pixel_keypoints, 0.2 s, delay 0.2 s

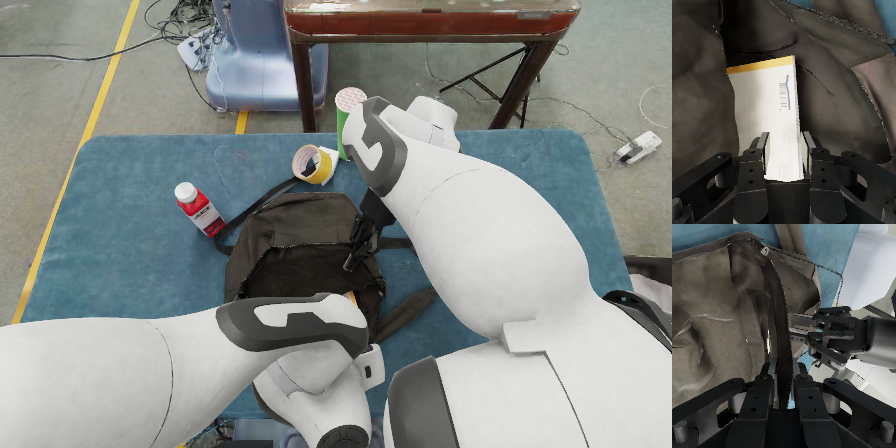R 30 72 743, -42 82 39, 11 47 -87, 10. L -22 217 786, -9 -19 98, 17 96 21, 29. Camera 861, -2 -39 -92

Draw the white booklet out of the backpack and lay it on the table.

R543479500514549494516558506 L497694529495666524491636525
